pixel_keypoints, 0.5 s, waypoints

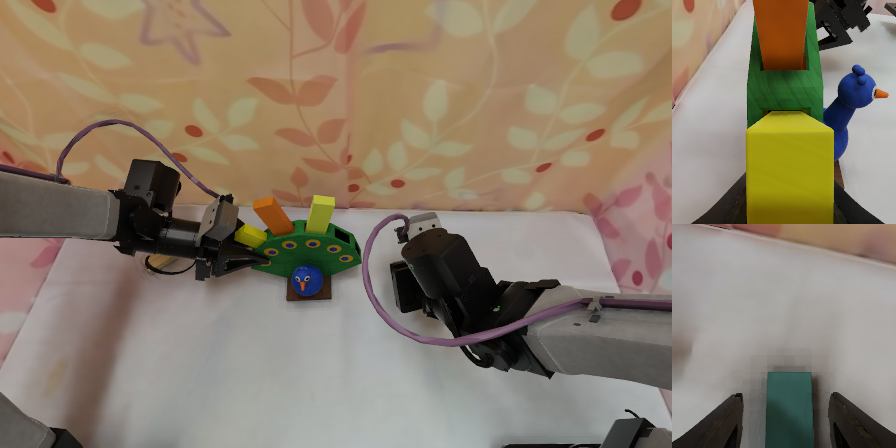R 120 70 572, -18 -18 97, 97 -22 14, 43. L -119 42 546, 94 18 28, 2 80 -60, 27. Camera 574, 0 -52 -86

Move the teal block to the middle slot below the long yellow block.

R601614550554579542585568539 L345521500425548515426531485
